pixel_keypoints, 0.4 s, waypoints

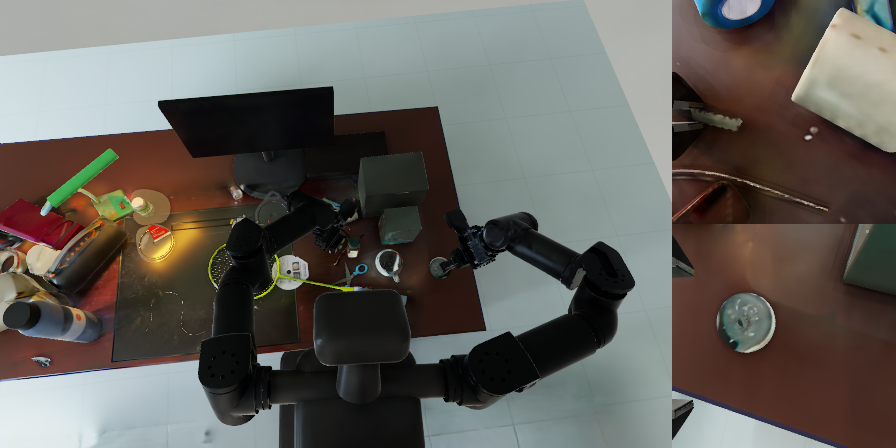R 379 123 1269, -1 34 94, 93 -35 13, 88. L -20 80 1384, 0 33 94, 82 54 -19, 10. Camera 1344, 0 -33 -94

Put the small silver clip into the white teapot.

R632543500604569499636548500 L494520498497539499492533497
